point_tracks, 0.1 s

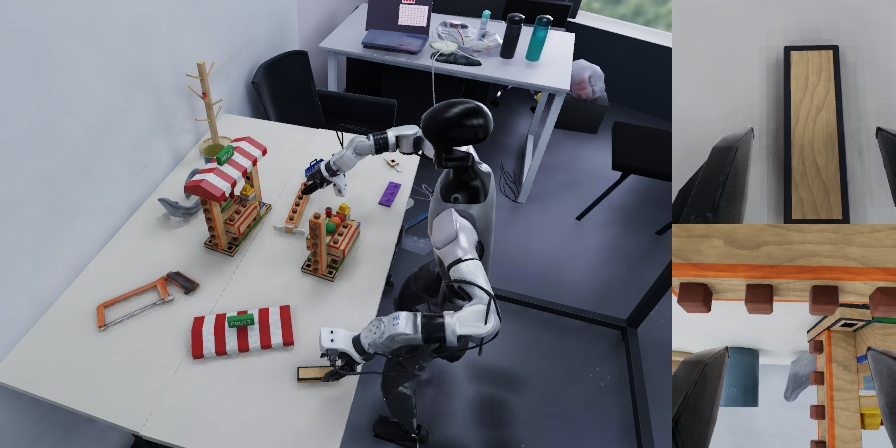R -89 -117 1413, -70 40 60, -22 67 -71, 57. L -28 310 1015, -71 53 46, -5 -69 72, 51. Camera 972, 0 -72 -70
0: (334.0, 166.9, 1.342)
1: (309.9, 177.9, 1.440)
2: (303.3, 193.5, 1.386)
10: (363.9, 343.2, 0.959)
11: (323.0, 351.3, 1.040)
12: (323.8, 380.8, 0.989)

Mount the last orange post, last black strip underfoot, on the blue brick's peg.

0: (331.0, 172.5, 1.357)
1: (307.6, 182.9, 1.456)
2: (300.8, 198.7, 1.402)
10: (359.2, 349.1, 0.972)
11: (319.4, 357.0, 1.053)
12: (320.1, 385.9, 1.003)
